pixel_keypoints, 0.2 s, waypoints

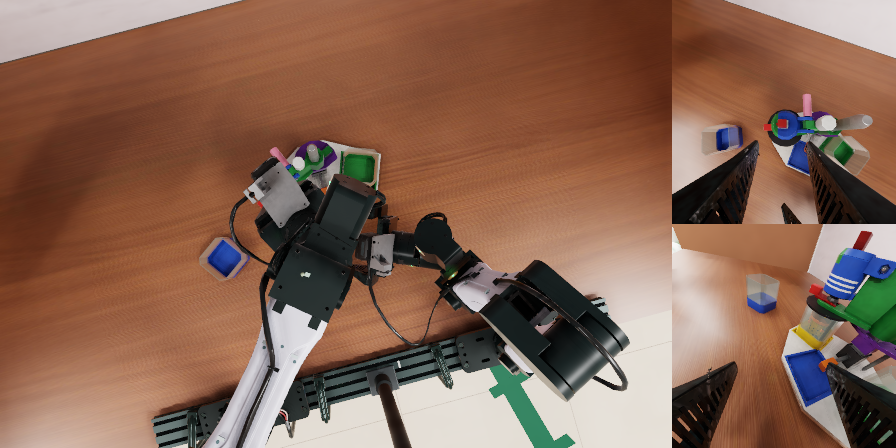R 16 28 828, -94 -13 33, 8 -98 -16, 93. L -82 -37 688, -39 -46 80, 78 -62 3, 50. Camera 888, 0 -4 -100

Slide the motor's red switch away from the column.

R573536498505568498511474497 L473521494466440493426486495
